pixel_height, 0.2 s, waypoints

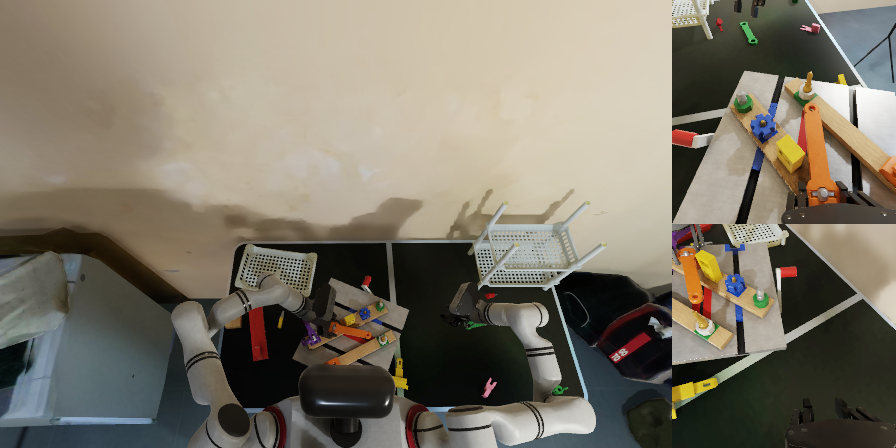R 354 1176 355, -33 90 30, 53 -9 84, 31. L -7 1210 314, 50 86 -10, -21 0 -98, 37. Camera 1329, 0 87 50, 100 0 0

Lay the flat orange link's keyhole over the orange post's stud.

R447312152500500500501 L334328113500499500463
